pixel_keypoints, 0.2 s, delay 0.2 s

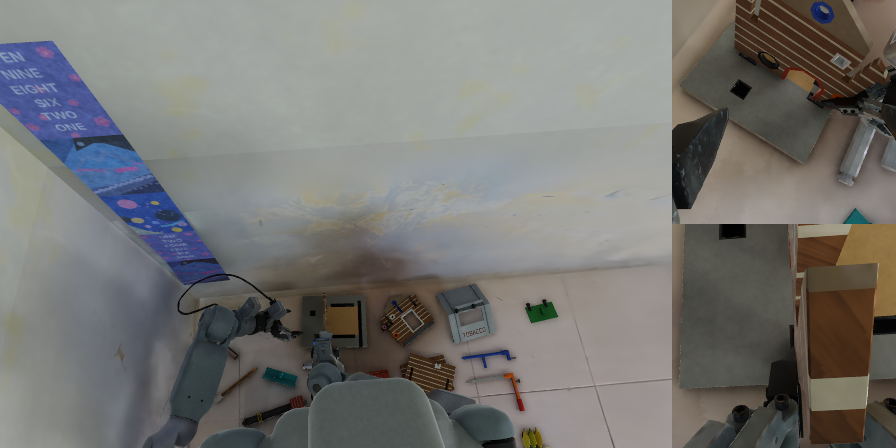R -37 409 1501, -1 -10 100, 100 -2 1, 8. L -129 316 1392, 65 15 75, 51 64 -57, 88. Camera 1572, -1 -41 -91

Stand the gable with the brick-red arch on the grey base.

R489694504488674503493674503 L432647500468666500453627500
